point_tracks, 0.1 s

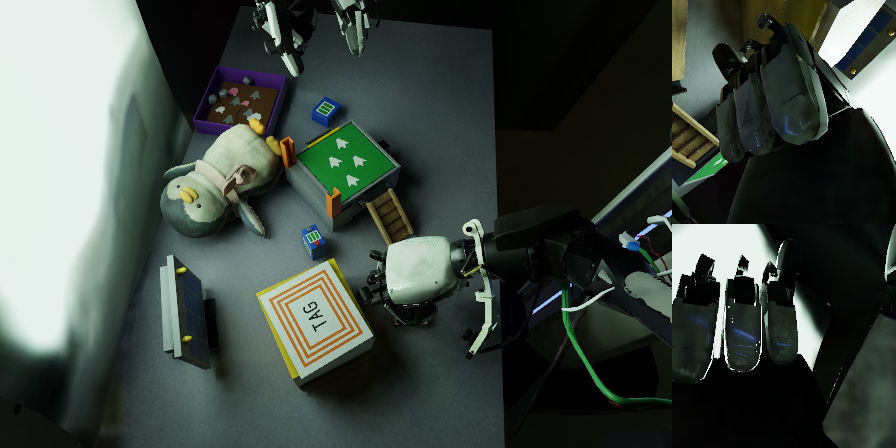R -13 -223 571, 37 77 -52, 93 -35 15, 67, tips 39 118 71, 43 26 78, 24 75 5, 38 73 -10, 51 70 -25. L 115 109 655, -2 9 100, -100 3 -2, 63, tips 32 -113 78, 34 -25 81, 22 -73 12, 37 -72 -1, 51 -71 -14. Camera 678, 0 -46 -89
0: (296.7, 9.8, 0.633)
1: (295.3, 65.8, 0.565)
2: (356.1, 46.9, 0.578)
3: (0.039, 0.118, 0.071)
4: (0.043, 0.026, 0.078)
5: (0.024, 0.075, 0.005)
6: (0.038, 0.073, -0.010)
7: (0.051, 0.070, -0.025)
10: (430.1, 303.1, 0.536)
11: (384.5, 296.3, 0.655)
12: (438.6, 294.6, 0.656)
13: (0.032, -0.113, 0.078)
14: (0.034, -0.025, 0.081)
15: (0.022, -0.073, 0.012)
16: (0.037, -0.072, -0.001)
17: (0.051, -0.071, -0.014)

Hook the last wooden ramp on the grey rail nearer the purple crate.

0: (296.5, 10.9, 0.634)
1: (293.1, 67.6, 0.565)
2: (358.0, 47.3, 0.579)
3: (0.039, 0.117, 0.071)
10: (429.8, 306.5, 0.539)
11: (382.4, 298.9, 0.658)
12: (440.3, 297.0, 0.660)
14: (0.035, -0.025, 0.081)
